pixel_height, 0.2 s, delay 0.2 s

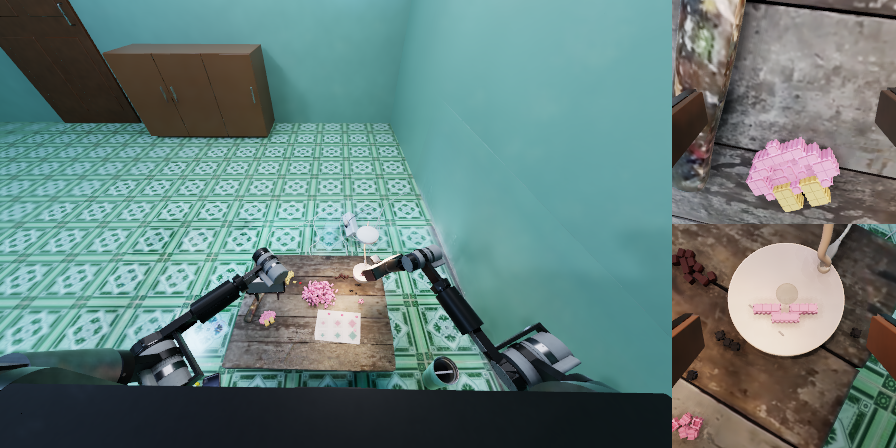R 152 836 525, -26 86 45, 87 0 49, 74. L -274 890 427, -13 99 -1, 98 13 12, 74. Base. Camera 940, 0 73 69, 100 0 0

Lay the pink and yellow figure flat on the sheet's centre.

R371270103500500500501 L266308071521462497501 B500500500
